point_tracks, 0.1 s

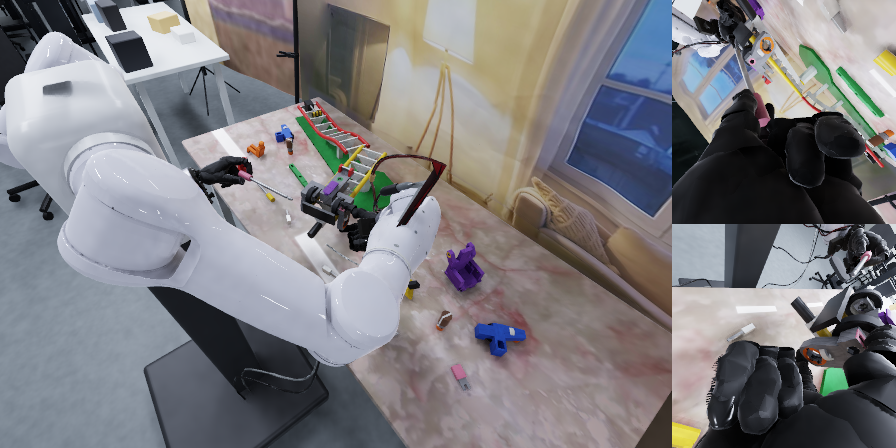R 10 4 848, -86 -37 34, 0 -66 -75, 72, tips -41 -106 184, -39 -199 190, -18 -134 104, -4 -136 98, 14 -135 95. L -255 -137 907, 84 20 -51, 50 -65 57, 15, tips 16 142 191, 13 167 180, 1 131 108, 14 131 99, 30 132 94. Camera 773, 0 -66 -75
0: (380.8, 243.1, 0.808)
1: (339.7, 236.4, 0.882)
2: (339.9, 213.4, 0.813)
3: (-0.041, -0.106, 0.184)
4: (-0.039, -0.199, 0.190)
5: (-0.018, -0.134, 0.104)
6: (-0.004, -0.136, 0.098)
7: (0.014, -0.135, 0.095)
10: (219.3, 171.3, 0.969)
11: (250.7, 172.6, 0.918)
12: (242.6, 179.5, 0.897)
13: (0.016, 0.142, 0.191)
14: (0.013, 0.167, 0.180)
15: (0.001, 0.131, 0.108)
16: (0.014, 0.131, 0.099)
17: (0.030, 0.132, 0.094)

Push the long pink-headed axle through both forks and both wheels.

0: (381.0, 242.8, 0.809)
1: (339.7, 235.6, 0.880)
2: (339.9, 214.5, 0.818)
3: (-0.042, -0.106, 0.184)
10: (222.4, 171.9, 0.979)
11: (251.9, 173.6, 0.922)
12: (247.4, 177.5, 0.911)
13: (0.015, 0.142, 0.191)
14: (0.013, 0.168, 0.180)
